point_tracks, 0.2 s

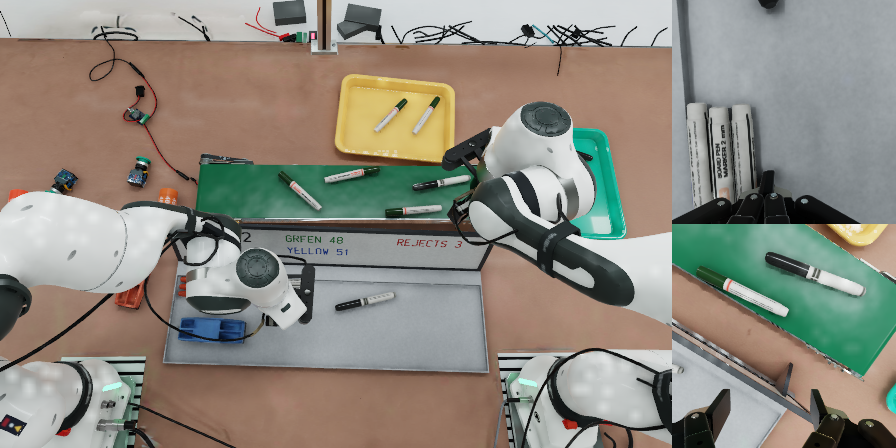R 289 -25 948, -3 35 94, 86 -47 20, 70. L -142 193 1061, -2 35 94, -4 94 -35, 0. Camera 1092, 3 -34 -94
0: (489.7, 188.9, 0.835)
1: (453.2, 222.1, 0.939)
2: (486.5, 202.6, 0.956)
10: (271.4, 294.2, 0.949)
11: (276.8, 308.0, 1.058)
12: (277.5, 299.7, 1.065)

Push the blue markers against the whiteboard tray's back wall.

0: (489.7, 189.0, 0.835)
1: (453.1, 222.1, 0.939)
2: (486.5, 202.6, 0.956)
10: (271.2, 292.9, 0.951)
11: (276.5, 306.8, 1.060)
12: (277.2, 298.5, 1.067)
